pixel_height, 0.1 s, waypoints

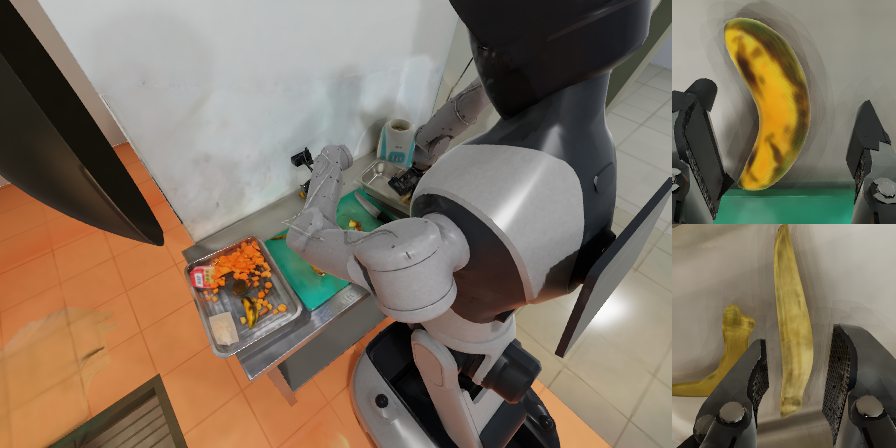R 277 840 810, -15 98 -10, -54 0 84, 29. L -83 801 807, -31 86 40, 78 -1 62, 60. Camera 859, 0 78 62, 100 0 0

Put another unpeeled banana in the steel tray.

R408196019500500499499 L313196025499500499501
